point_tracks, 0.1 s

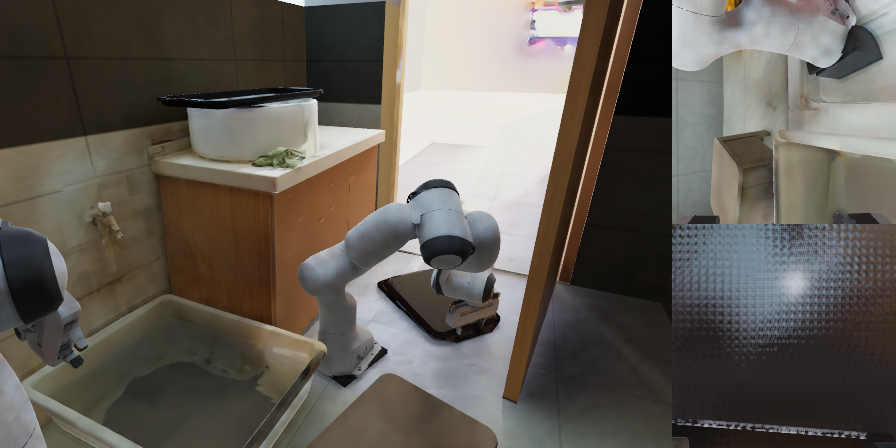R 459 353 1346, 0 93 37, 90 -16 41, 78. L -491 246 750, 74 66 -15, -49 67 55, 54. Camera 864, 0 -93 -38
0: (474.6, 297.0, 1.301)
1: (459.0, 331.0, 1.326)
2: (480.8, 323.3, 1.365)
10: (39.5, 309.5, 0.768)
11: (76.2, 362.4, 0.771)
12: (81.2, 343.2, 0.730)

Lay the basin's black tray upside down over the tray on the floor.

0: (474.2, 297.7, 1.308)
1: (458.4, 331.5, 1.332)
2: (479.9, 323.9, 1.373)
10: (39.4, 309.6, 0.768)
11: (76.2, 362.4, 0.770)
12: (81.2, 343.3, 0.729)
